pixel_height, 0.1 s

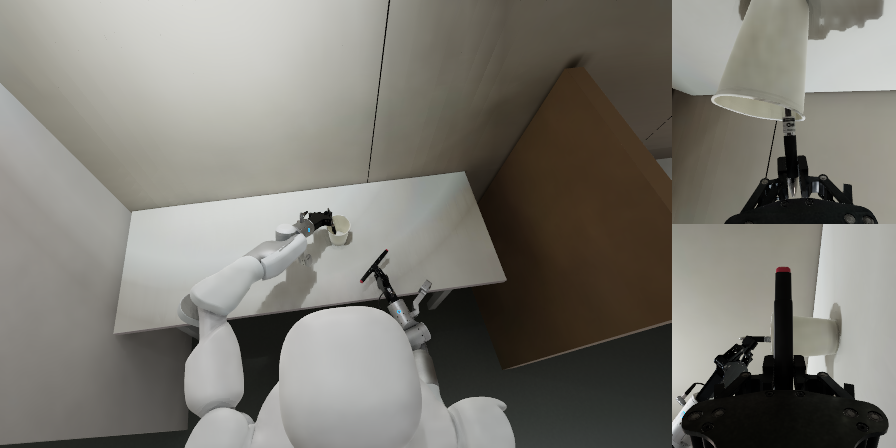R 132 1156 454, -43 0 90, 0 100 0, 15. L -34 1085 631, 46 57 67, -88 24 40, 10. Camera 1247, 0 88 48, 100 0 0

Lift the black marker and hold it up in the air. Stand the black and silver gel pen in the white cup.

R375269091500500500485 L328218143500500500490
